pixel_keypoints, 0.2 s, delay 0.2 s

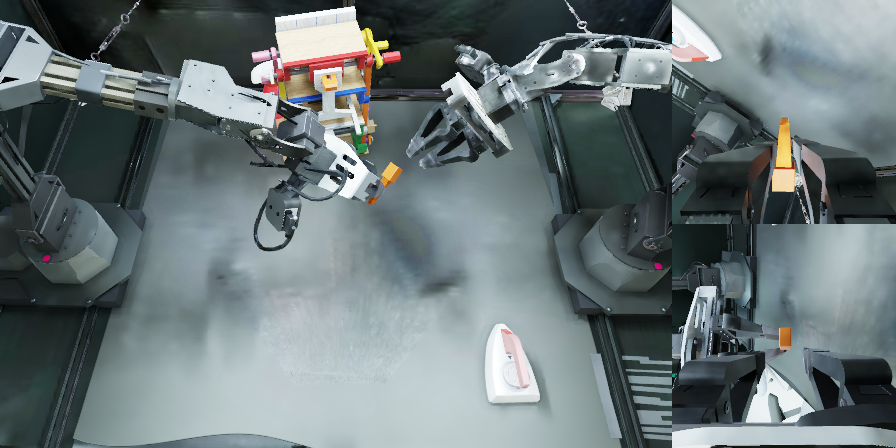R 119 -96 716, -78 42 47, 62 36 70, 30. L 57 -52 737, 62 34 71, -54 -46 70, 11. Camera 810, -1 -54 -84

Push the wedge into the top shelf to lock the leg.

R652343506566395512583417507 L487392500535442495543451505
